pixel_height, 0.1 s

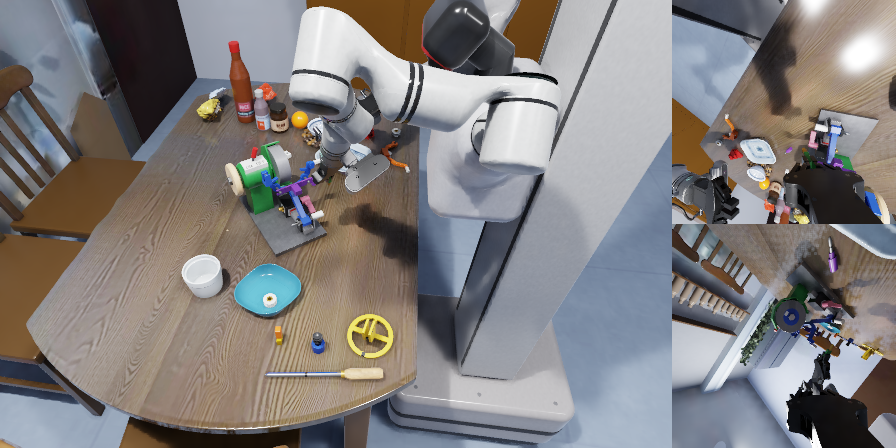R 25 576 951, -58 -11 -80, 63 56 -54, 11. L -27 636 792, -10 84 54, -78 26 -56, 8. Camera 807, -1 71 70, 100 1 0

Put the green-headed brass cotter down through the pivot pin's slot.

R348118231500500500499 L321190142476501502492
